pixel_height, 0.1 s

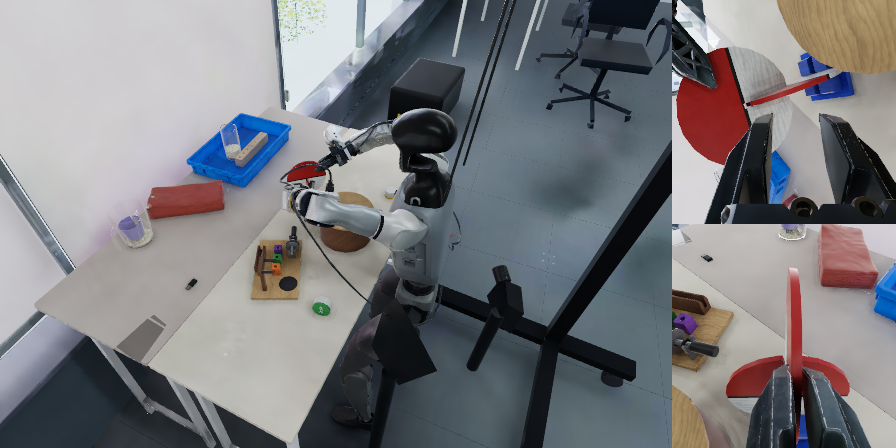R -50 802 1055, -86 43 -27, -29 2 96, 5. L -63 815 934, 14 61 78, -9 80 -60, 25. Camera 966, 1 70 71, 100 -1 0

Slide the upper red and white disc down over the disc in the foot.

R318170160500500499495 L313197151500500500501
